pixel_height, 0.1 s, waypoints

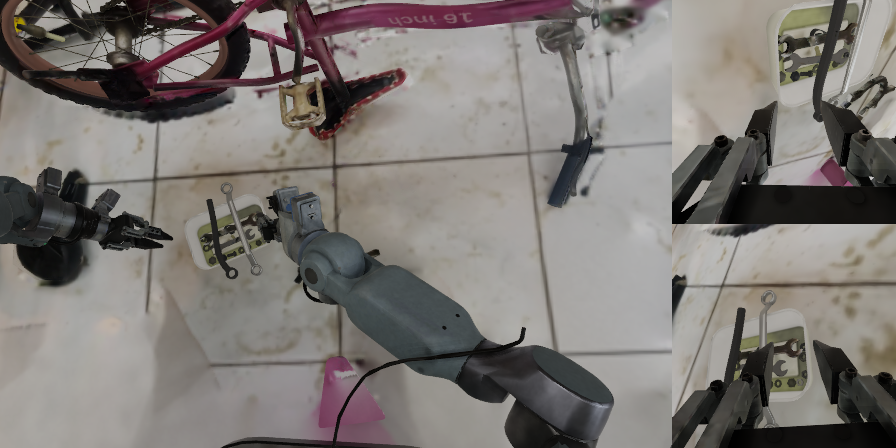R -252 956 260, -54 69 47, 84 42 34, 35. L -468 953 203, 54 84 -5, 81 -50 32, 35. Camera 1084, -11 97 23, 99 12 0

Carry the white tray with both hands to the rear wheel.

done
